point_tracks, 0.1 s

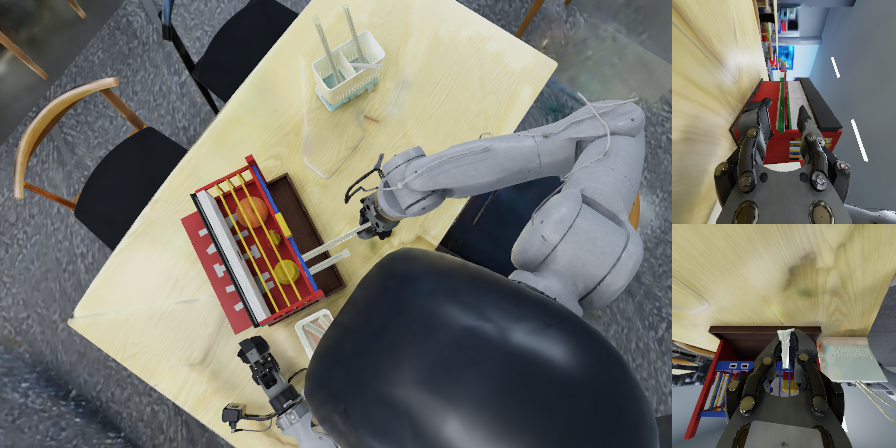R 63 5 1103, -28 30 91, 46 87 -14, 9. L -177 243 1055, -59 -80 14, 0 -17 -99, 33. Camera 1179, 0 -16 -99
0: (386.7, 207.7, 0.994)
1: (362.5, 220.3, 1.105)
2: (369.1, 232.5, 1.101)
10: (281.9, 395.2, 1.038)
11: (245.5, 345.5, 1.029)
12: (249.9, 344.1, 1.082)

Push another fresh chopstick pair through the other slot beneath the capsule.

0: (370.4, 216.0, 0.991)
1: (347.4, 228.4, 1.102)
2: (353.6, 240.0, 1.098)
10: (281.8, 395.3, 1.038)
11: (245.5, 345.5, 1.029)
12: (249.9, 344.1, 1.081)
